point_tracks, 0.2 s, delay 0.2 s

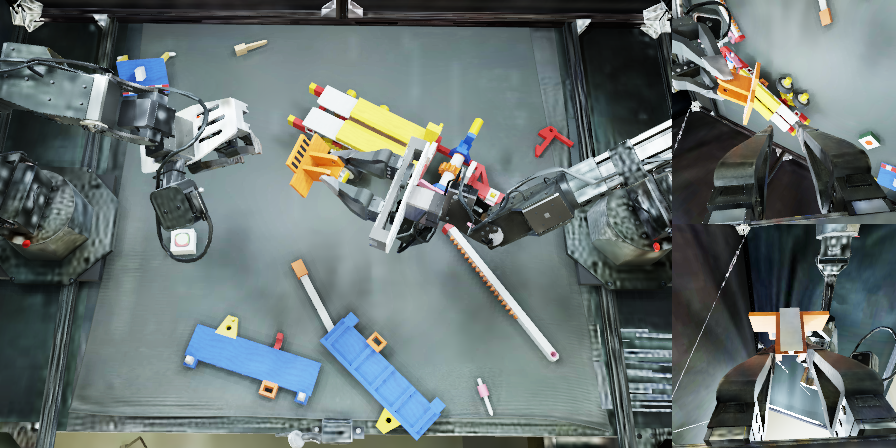R -3 -72 825, -92 -34 22, -39 86 -33, 26. L -114 -92 805, 54 17 82, -83 25 49, 21. Camera 993, 0 -35 -93
0: (420.3, 199.2, 0.799)
1: (340.4, 154.7, 0.833)
2: (326.5, 184.1, 0.818)
10: (176.3, 123.6, 0.706)
11: (234.5, 156.9, 0.815)
12: (259.2, 146.8, 0.794)

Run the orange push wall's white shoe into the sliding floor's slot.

0: (421.7, 216.3, 0.821)
1: (346.5, 167.6, 0.847)
2: (338.8, 178.8, 0.840)
10: (194.1, 121.7, 0.696)
11: (254.3, 147.5, 0.805)
12: (278.5, 147.1, 0.781)
